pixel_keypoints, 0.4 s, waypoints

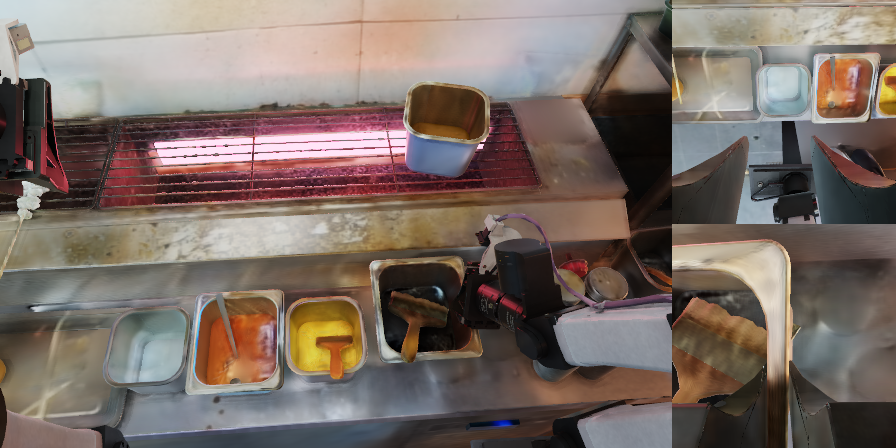R 208 135 787, -25 -12 96, 96 6 26, 11. L -327 -47 509, 0 11 99, 100 -6 0, 46. Camera 850, 0 -56 -83

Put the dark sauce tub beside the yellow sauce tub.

R663678514617646516627646512 L126393500232433500176438500
